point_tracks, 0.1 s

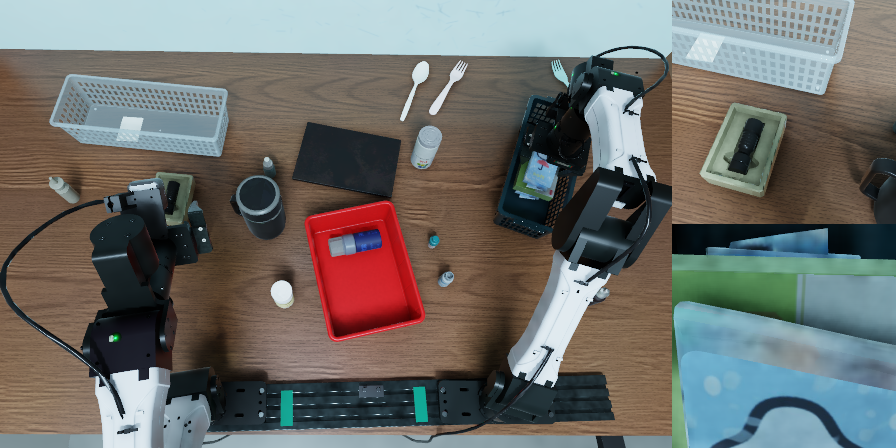R 417 -119 942, -2 36 93, 93 34 -12, 73. L -259 -16 698, -16 -59 79, 99 -14 9, 92. Camera 891, 2 -36 -93
0: (570.2, 133.4, 0.830)
1: (519.1, 158.0, 0.947)
2: (563.9, 173.0, 0.936)
10: (151.3, 266.4, 0.603)
11: (201.4, 208.2, 0.703)
12: (125.7, 218.6, 0.693)

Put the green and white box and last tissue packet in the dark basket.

0: (572.1, 132.4, 0.826)
1: (516.6, 155.8, 0.943)
2: (568.8, 173.3, 0.932)
10: (161.3, 257.9, 0.598)
11: (206.0, 211.0, 0.705)
12: (149.0, 210.6, 0.694)
